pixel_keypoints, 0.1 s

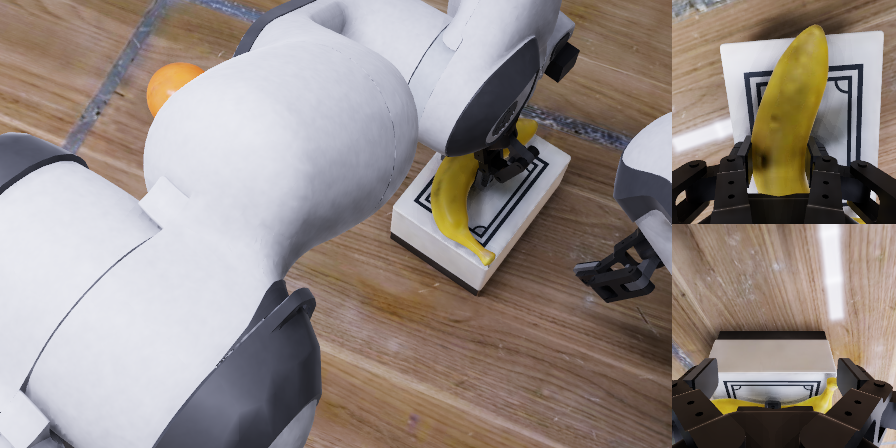R 259 13 982, -38 12 92, -60 72 -34, 85. L 136 -67 1067, 0 42 91, 74 61 -28, 35. Camera 1046, 0 -42 -91

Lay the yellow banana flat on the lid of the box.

R856499500801460501742585499 L645310499640414502620392495
